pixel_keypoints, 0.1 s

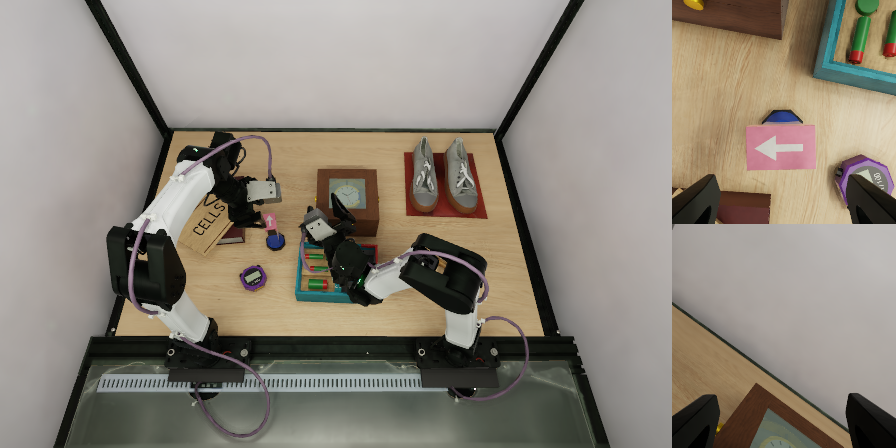R -32 -46 898, -27 -88 38, 81 -42 -40, 67. L -191 -27 929, 40 41 82, 18 84 -51, 69. Camera 961, 1 -50 -86

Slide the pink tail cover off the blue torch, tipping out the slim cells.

R500539503472485506503460502 L395451504424510503421463507
